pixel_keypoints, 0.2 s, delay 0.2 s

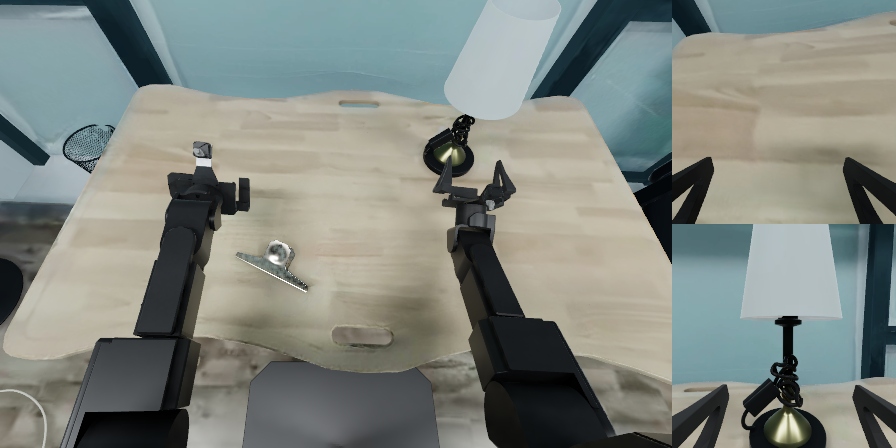R 286 -125 621, 12 -98 14, 99 11 -5, 98. L -251 -91 638, -11 -48 87, 99 6 15, 100. Base. Camera 625, 1 -48 -87

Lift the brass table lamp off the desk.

R633495500608406500665415500 L367472500410440499356433501 B520498500
